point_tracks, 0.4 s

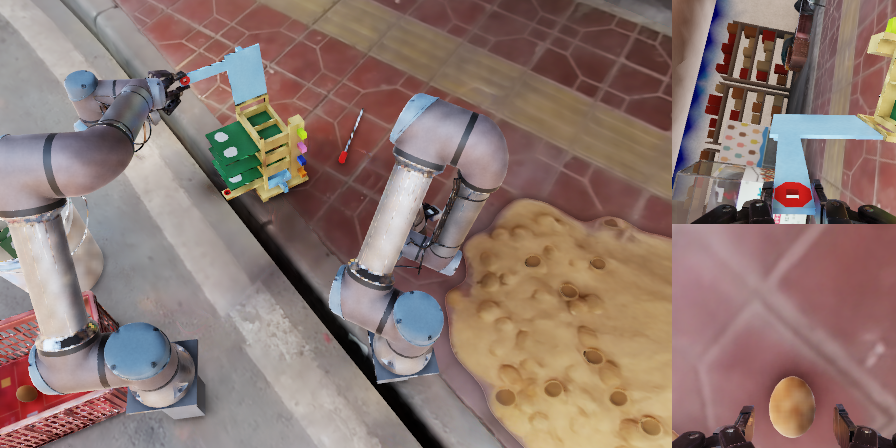R 275 77 1546, 27 47 84, -13 -85 52, 66. L -444 -415 1370, 66 -59 46, 4 64 77, 33. Camera 1546, 6 -52 -85
0: (415.1, 230.9, 1.445)
1: (423.1, 259.4, 1.523)
2: (417.1, 236.3, 1.568)
10: (148.0, 100.6, 1.316)
11: (185.5, 88.8, 1.391)
12: (180.2, 72.8, 1.350)

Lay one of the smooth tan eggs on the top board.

0: (416.5, 232.6, 1.459)
1: (423.9, 261.1, 1.537)
2: (418.8, 238.2, 1.581)
10: (148.0, 100.6, 1.316)
11: (183.9, 84.0, 1.378)
12: (181.9, 77.9, 1.363)
